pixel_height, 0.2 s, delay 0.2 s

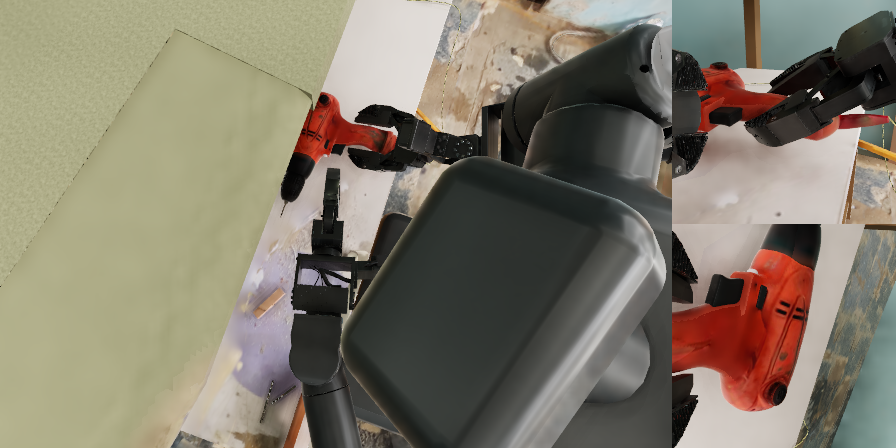R 38 794 348, -80 48 35, 23 -29 93, 54. L -5 761 243, 7 31 95, 0 95 -31, 0. Camera 845, 0 98 20, 100 0 0

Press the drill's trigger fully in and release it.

R353138034502500500460 L335189097500500499500
